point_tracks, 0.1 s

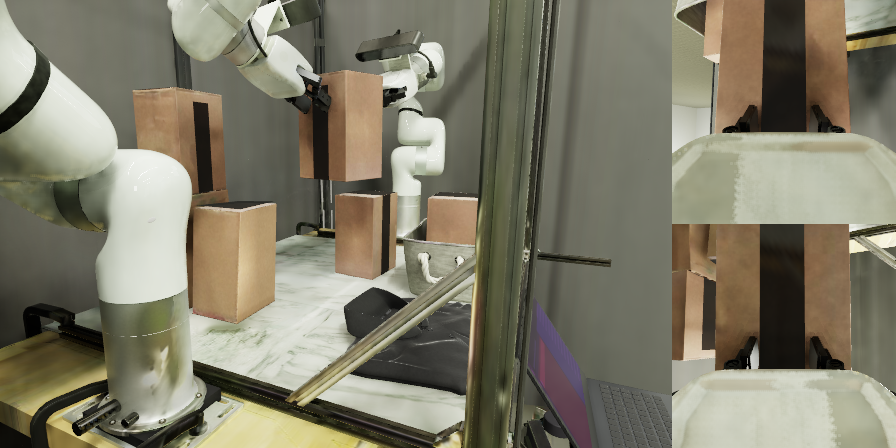R 56 -256 904, -63 55 -55, 71 14 -69, 50. L -40 -237 811, 61 36 70, -71 -13 69, 51. Camera 330, 0 -98 -19
0: (392.1, 88.0, 0.970)
1: (349.8, 108.9, 0.929)
2: (374.0, 107.1, 0.880)
10: (271.6, 65.6, 0.727)
11: (303.7, 105.4, 0.836)
12: (328.1, 102.9, 0.787)

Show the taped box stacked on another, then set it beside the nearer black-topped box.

0: (389.1, 88.9, 0.963)
1: (347.6, 112.3, 0.923)
2: (372.0, 110.7, 0.875)
10: (271.6, 66.9, 0.721)
11: (302.8, 109.3, 0.828)
12: (327.0, 107.0, 0.781)
